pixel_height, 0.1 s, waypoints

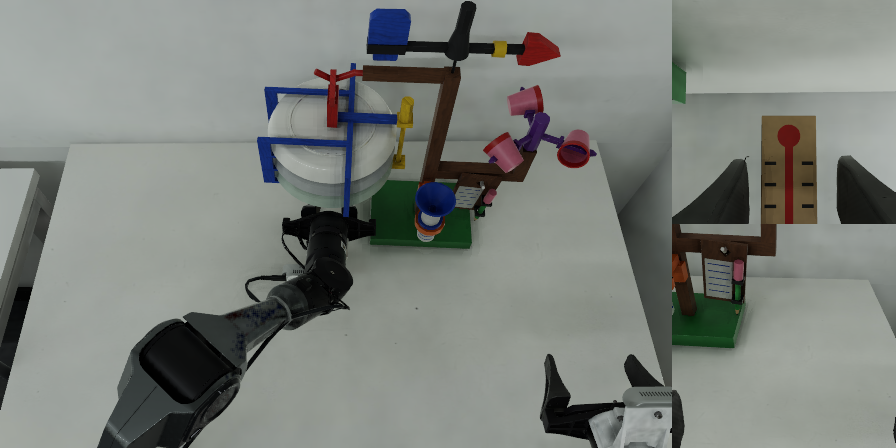R 300 700 204, 2 34 94, 100 -2 -1, 87. L -9 843 521, 4 46 89, -100 1 4, 35. Camera 912, 0 87 50, 100 0 0

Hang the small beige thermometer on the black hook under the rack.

R591369213500500501501 L332212087500500500500
